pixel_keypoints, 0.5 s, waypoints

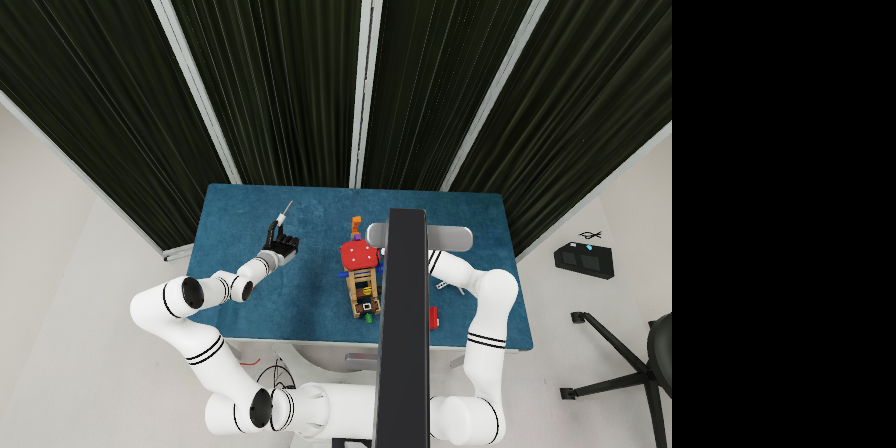R 199 86 1102, -45 -34 82, 75 35 56, 43, tips -9 71 133, -8 134 140, -15 90 84, -33 89 79, -52 94 76. L -173 -5 1093, 3 -96 27, 23 27 94, 17, tips -7 72 134, -5 114 140, 5 84 86, 23 85 82, 42 91 79. Camera 1268, 1 -48 -88

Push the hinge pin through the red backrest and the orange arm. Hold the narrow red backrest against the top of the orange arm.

R564576523547527515550533496t500500500i500500500r500500500 L444546533468501521468498536t500500500i500499500m500500500r500500500
